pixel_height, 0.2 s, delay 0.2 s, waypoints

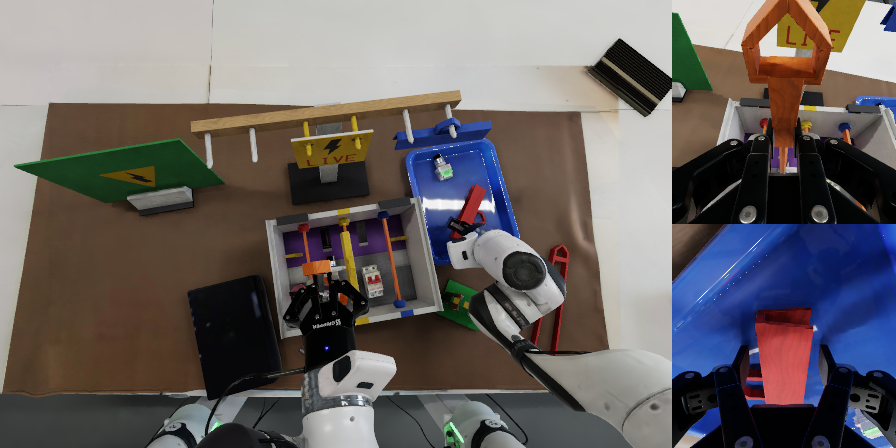R 378 851 119, 12 93 36, -90 -6 44, 60. L -12 536 -6, -11 60 80, 98 -7 18, 20. Camera 866, 2 99 15, 100 -2 0

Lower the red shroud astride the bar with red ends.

R464227017501500501461 L322273331499499500480
